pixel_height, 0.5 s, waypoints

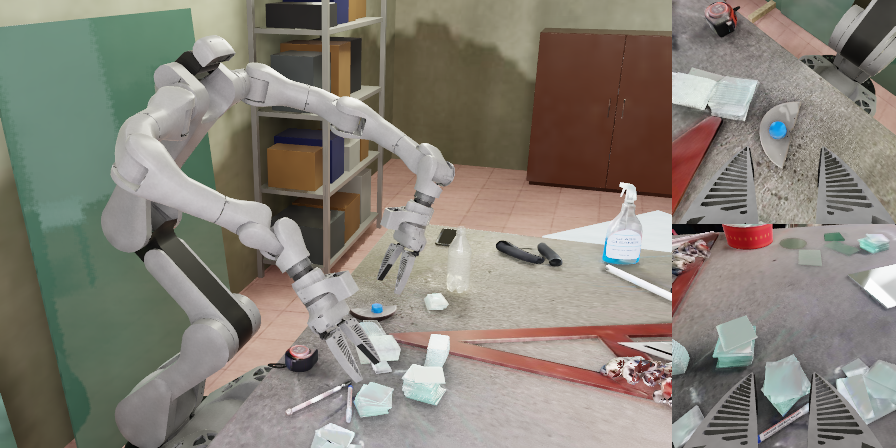R 64 815 1332, 55 76 -33, -51 0 -86, 72. L 150 828 1793, -35 92 -17, -41 1 91, 89. Camera 916, 0 34 94, 100 0 0

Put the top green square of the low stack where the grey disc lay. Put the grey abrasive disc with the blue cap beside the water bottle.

R366366101501500500501 L386287088503516495499
